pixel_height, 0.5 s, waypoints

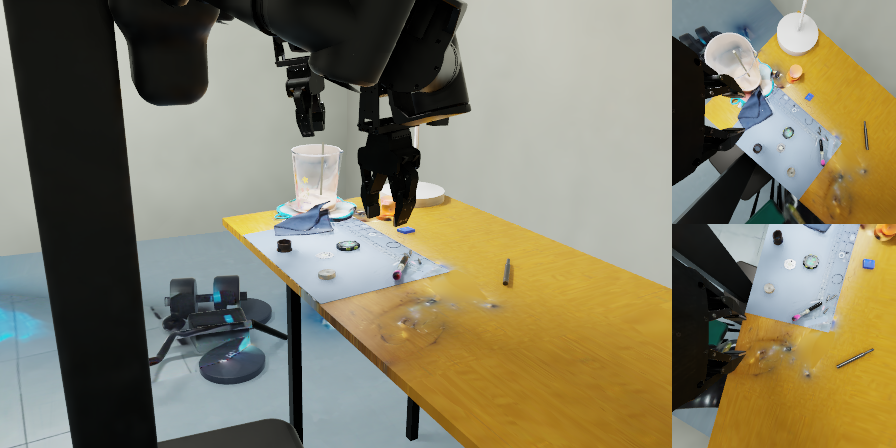R 83 324 971, 0 100 0, 69 0 -73, 50. L -49 255 1346, 15 99 -2, -35 3 -94, 49. Camera 490, 0 33 94, 100 0 0

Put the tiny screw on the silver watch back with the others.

R390214170500501500501 L313130235500500500501
